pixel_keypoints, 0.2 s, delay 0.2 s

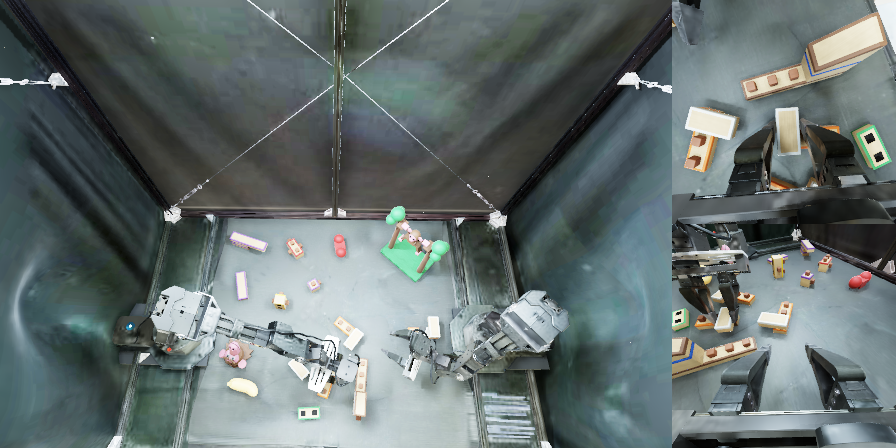R 155 353 1139, -84 -18 51, 43 -80 42, 45. L 8 437 1131, 45 54 71, -34 84 -42, 30. Camera 1241, 2 -45 -89

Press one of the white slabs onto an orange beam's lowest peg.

R590698500546693498557659502 L483702504501725510503714498
